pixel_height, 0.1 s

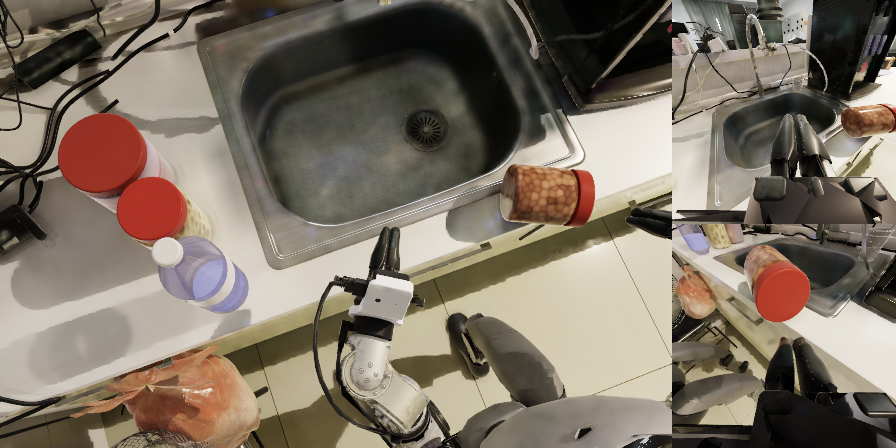R 462 787 207, -80 43 40, 47 4 88, 0. L 67 655 147, 21 7 98, 98 6 -21, 1. Camera 841, 0 97 24, 100 0 0

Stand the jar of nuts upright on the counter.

R635206062505497504500 L397233175496503499499
